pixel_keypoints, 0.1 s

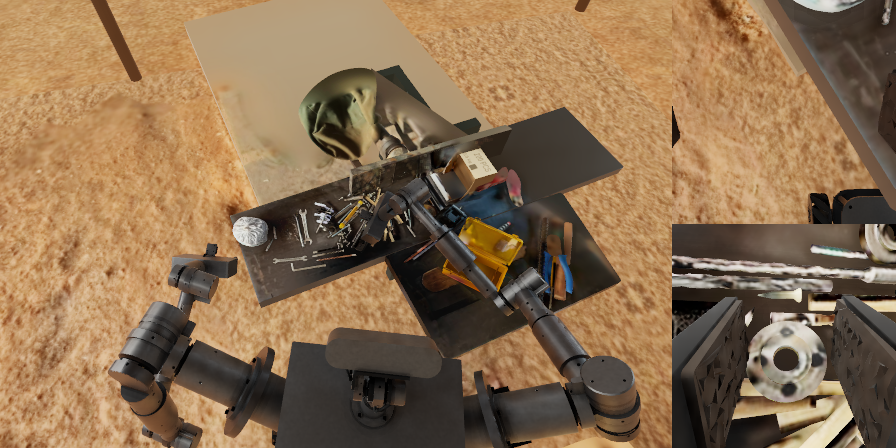R 112 5 1418, -17 19 97, 43 -87 25, 30. L -339 106 1257, 6 -4 100, 100 8 -6, 78. Camera 1240, 0 -53 -85

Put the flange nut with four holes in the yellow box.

R543490498532510499535494497 L371562500402556500369552500
